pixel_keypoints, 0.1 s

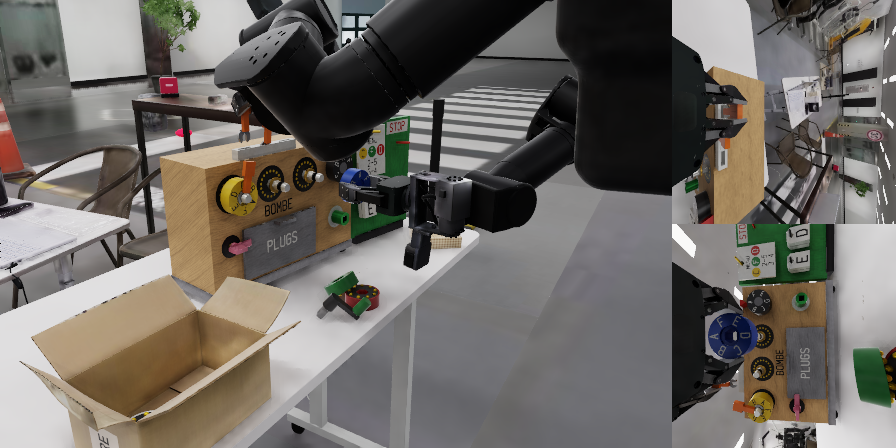R 36 -73 1059, -76 -22 61, -65 26 -71, 66. L -160 -210 987, -62 33 71, 66 -26 70, 22. Camera 500, 0 -94 -33

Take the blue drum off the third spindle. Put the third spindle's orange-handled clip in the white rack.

R571461500527439487511446514 L448274501415326494406328509
